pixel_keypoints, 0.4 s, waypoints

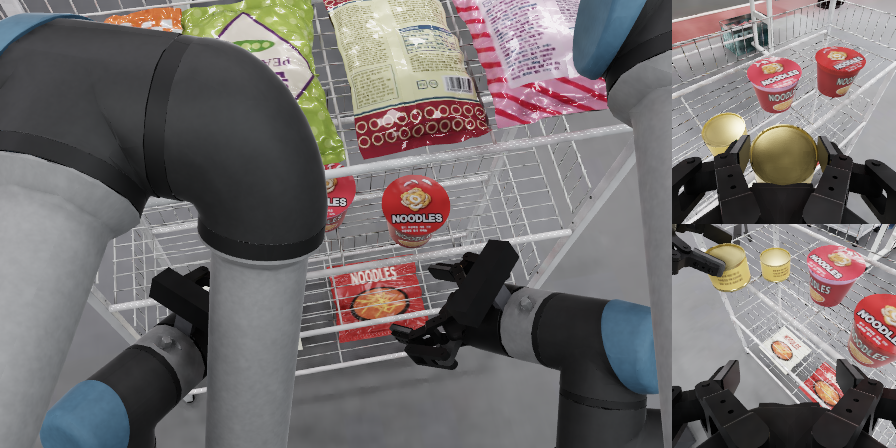R 99 94 799, -60 -5 80, 55 -75 37, 85. L -97 76 803, 44 -39 81, 85 47 -24, 59. Camera 594, 0 -45 -89

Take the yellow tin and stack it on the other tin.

R659643496558670497605567499 L361669498432601505406579492
